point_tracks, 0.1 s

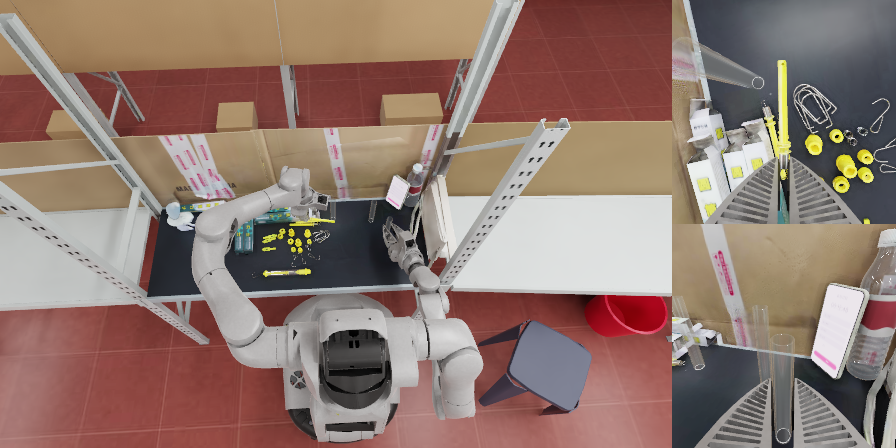R 200 13 1536, -28 -57 78, 95 -27 15, 20. L -117 -26 1562, 2 34 94, -16 93 -34, 8. Camera 1453, 0 -46 -89
0: (401.1, 246.6, 1.443)
1: (383.4, 228.9, 1.533)
2: (393.3, 226.0, 1.539)
10: (302.8, 205.4, 1.449)
11: (305.1, 220.8, 1.557)
12: (306.5, 214.0, 1.566)

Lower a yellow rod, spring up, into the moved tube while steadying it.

0: (401.2, 246.5, 1.443)
1: (384.1, 228.6, 1.533)
2: (392.7, 226.1, 1.538)
10: (306.3, 199.8, 1.428)
11: (308.9, 213.6, 1.539)
12: (310.8, 208.3, 1.545)
